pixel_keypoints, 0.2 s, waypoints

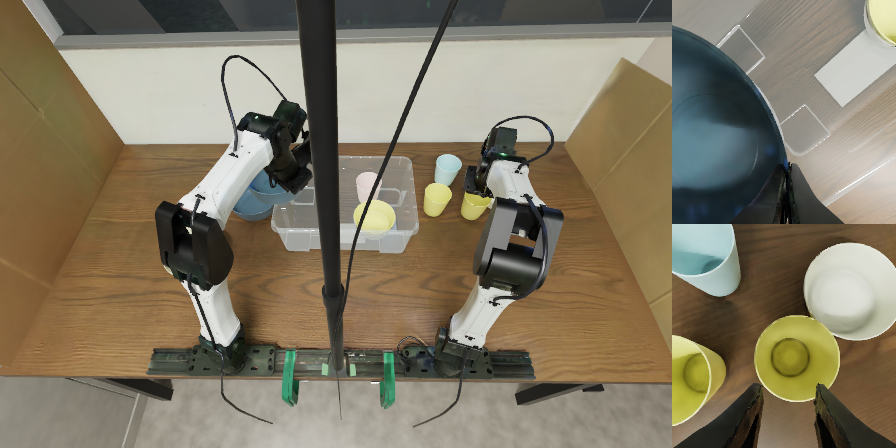R 394 -101 940, 22 6 97, 95 21 -23, 29. L -99 -93 863, 13 30 94, 73 61 -30, 3. Camera 882, -2 -56 -83

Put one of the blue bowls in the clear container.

R661438522635444519656447525 L464416480476447488471442484
